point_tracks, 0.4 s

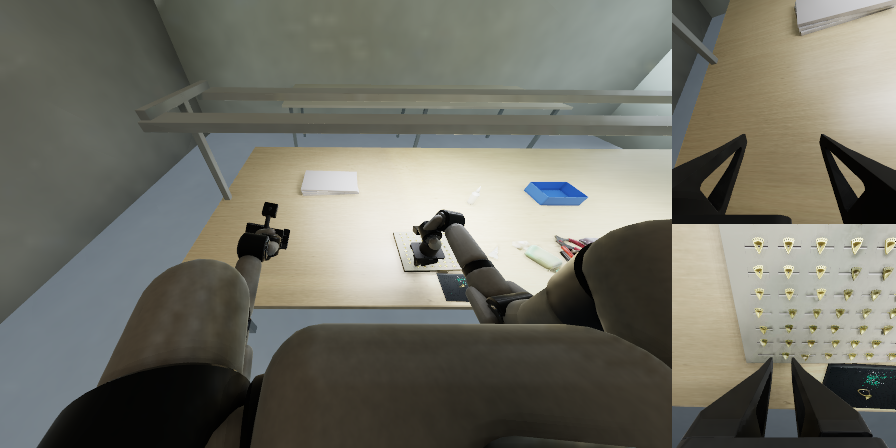R 313 148 752, -2 66 75, 100 0 3, 22. L -231 35 711, -13 -8 99, 97 18 14, 89. Base. Camera 679, 1 -70 -72
0: (430.9, 244.8, 0.662)
1: (413.5, 263.4, 0.751)
2: (424.5, 263.3, 0.752)
10: (263.3, 239.0, 0.592)
11: (286.6, 236.5, 0.719)
12: (255.3, 231.2, 0.703)
base: (0.000, 0.000, 0.000)

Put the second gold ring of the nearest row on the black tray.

0: (429.1, 244.9, 0.671)
1: (412.6, 264.5, 0.757)
2: (423.9, 264.2, 0.758)
10: (263.2, 238.9, 0.592)
11: (286.5, 236.5, 0.719)
12: (255.3, 231.2, 0.703)
